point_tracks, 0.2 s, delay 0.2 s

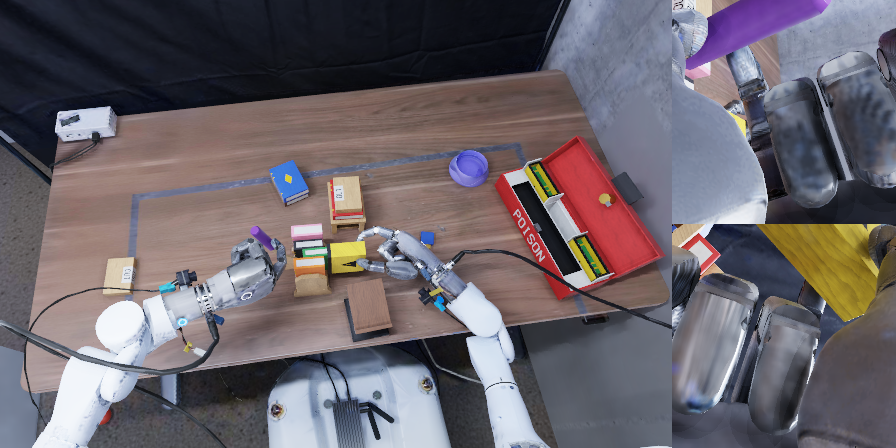R 52 62 977, -98 15 13, 8 90 -44, 28, tips -52 -147 238, -49 -184 239, -25 -147 137, -3 -149 134, 15 -155 126. L -135 39 881, 8 -76 65, 93 -19 -33, 13, tips -66 156 224, -70 181 226, -35 153 129, -16 156 127, 5 164 120. Camera 1038, 0 -44 -90
0: (416.1, 244.9, 0.961)
1: (358.9, 242.9, 0.988)
2: (361.2, 263.4, 0.967)
3: (-0.052, -0.147, 0.238)
4: (-0.049, -0.184, 0.239)
5: (-0.025, -0.147, 0.137)
6: (-0.003, -0.149, 0.134)
7: (0.015, -0.155, 0.126)
10: (254.3, 297.3, 0.803)
11: (273.8, 242.5, 0.876)
12: (258.6, 245.5, 0.887)
13: (-0.066, 0.156, 0.224)
14: (-0.070, 0.181, 0.226)
15: (-0.035, 0.153, 0.129)
16: (-0.016, 0.156, 0.127)
17: (0.005, 0.164, 0.120)

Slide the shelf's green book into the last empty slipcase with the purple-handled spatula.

0: (415.6, 244.9, 0.961)
1: (359.0, 248.7, 0.981)
2: (360.0, 257.3, 0.972)
3: (-0.052, -0.146, 0.238)
10: (262.5, 296.5, 0.803)
11: (278.4, 242.3, 0.877)
12: (269.3, 244.1, 0.884)
13: (-0.067, 0.156, 0.224)
